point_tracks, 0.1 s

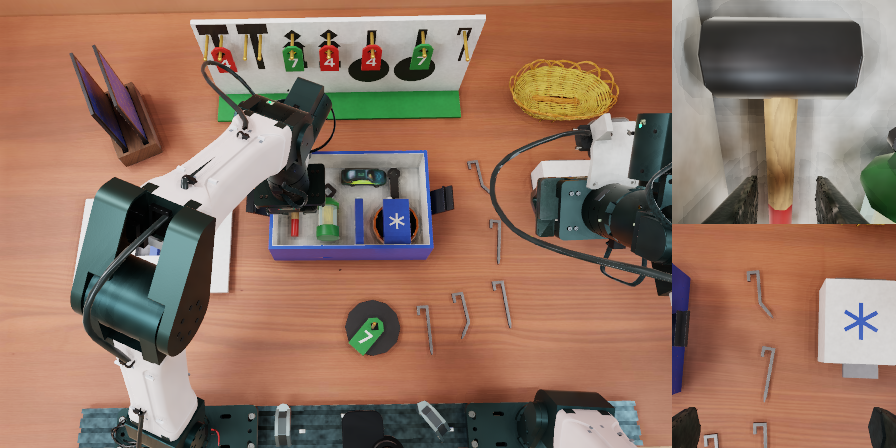R 290 -33 618, -1 -20 98, 100 -4 0, 81. L -65 -26 800, 3 36 93, 100 -3 -2, 30. Camera 795, -1 -32 -95
0: (624.9, 215.2, 0.500)
1: (528.5, 199.5, 0.617)
2: (609.1, 196.1, 0.618)
10: (287.1, 174.2, 0.688)
11: (311.4, 207.2, 0.800)
12: (280.7, 208.1, 0.801)

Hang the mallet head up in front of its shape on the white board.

0: (624.7, 215.3, 0.500)
1: (528.5, 199.6, 0.618)
2: (608.8, 196.2, 0.618)
10: (288.4, 176.9, 0.700)
11: (310.4, 211.6, 0.811)
12: (280.9, 212.0, 0.811)
